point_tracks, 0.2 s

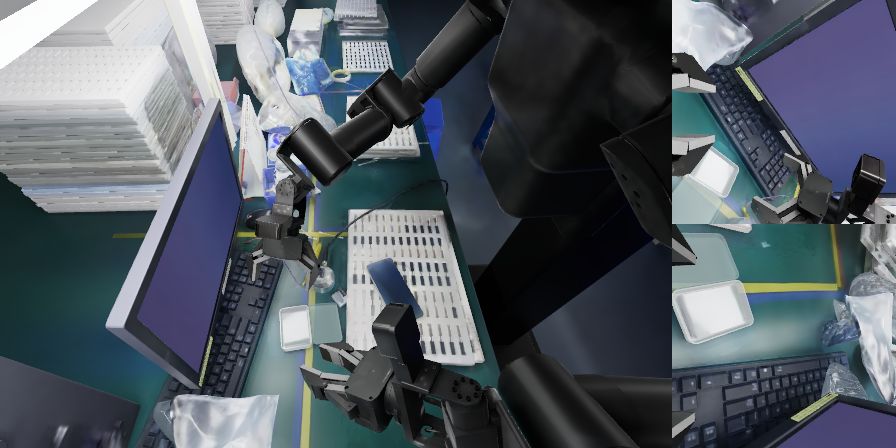R -114 138 648, -13 98 12, -98 -15 12, 107. L -24 206 460, -79 -2 62, 57 -41 71, 37. Camera 681, -1 -62 -78
0: (287.5, 233.8, 0.633)
1: (310.6, 295.8, 0.641)
2: (252.0, 285.3, 0.656)
10: (392.7, 392.7, 0.387)
11: (330.7, 350.5, 0.481)
12: (307.1, 379.1, 0.440)

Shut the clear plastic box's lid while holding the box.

0: (287.4, 233.8, 0.634)
1: (310.6, 295.7, 0.641)
2: (252.0, 285.2, 0.656)
10: (390.9, 397.5, 0.397)
11: (333.1, 353.0, 0.494)
12: (308.4, 375.3, 0.453)
